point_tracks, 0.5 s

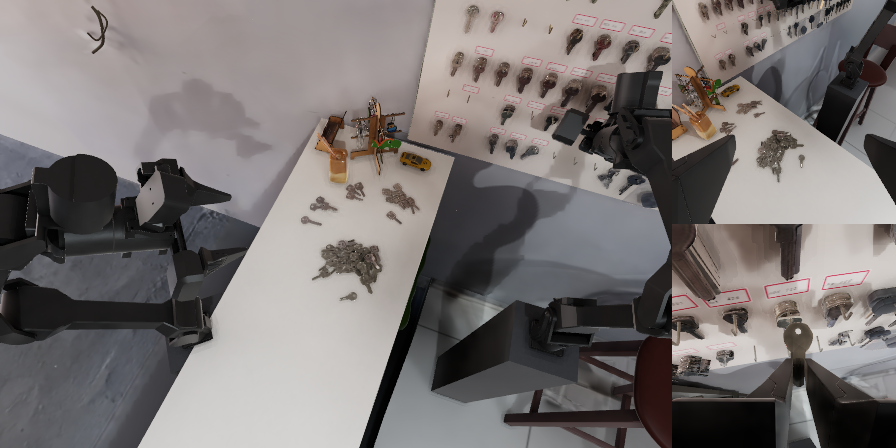R 533 -161 792, 36 -15 92, 85 46 -26, 6. L -147 0 544, 82 -5 58, 36 82 -44, 86. Camera 883, -2 -46 -89
0: (616.7, 142.1, 0.682)
1: (592.6, 141.8, 0.796)
2: (606.0, 147.1, 0.789)
10: (134.1, 228.8, 0.475)
11: (239.8, 256.9, 0.521)
12: (221.5, 194.0, 0.567)

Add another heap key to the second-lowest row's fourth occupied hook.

0: (614.1, 140.1, 0.689)
1: (592.4, 140.8, 0.802)
2: (602.5, 144.7, 0.797)
10: (134.1, 228.6, 0.475)
11: (239.7, 256.9, 0.520)
12: (221.5, 194.0, 0.567)
